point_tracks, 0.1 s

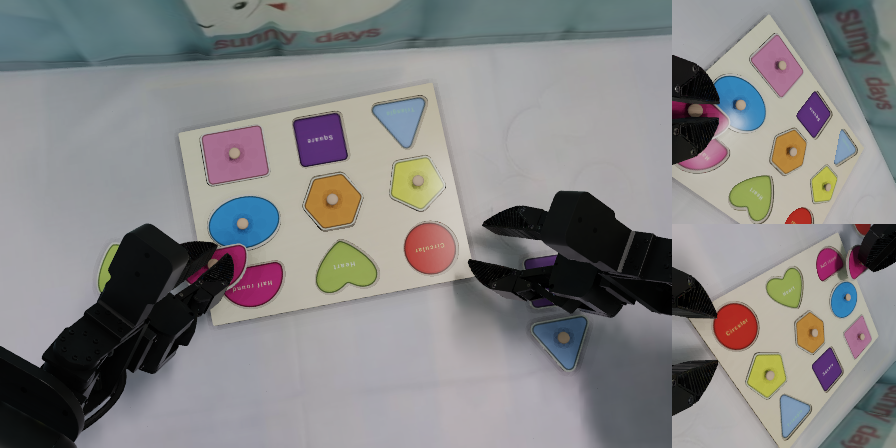R 162 25 908, -60 -10 79, 38 -91 17, 37. L -129 40 904, 38 -37 85, 81 58 -11, 12. Camera 952, 0 -18 -98
0: (584.8, 264.1, 0.813)
1: (480.6, 273.2, 0.903)
2: (499.8, 223.5, 0.913)
10: (147.1, 315.0, 0.802)
11: (224.3, 271.2, 0.902)
12: (200.1, 253.5, 0.905)

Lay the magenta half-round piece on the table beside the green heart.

0: (548.5, 246.7, 0.815)
1: (447.4, 258.9, 0.904)
2: (465.7, 208.7, 0.914)
10: (135.6, 306.6, 0.803)
11: (207.8, 258.8, 0.903)
12: (192.5, 247.9, 0.905)
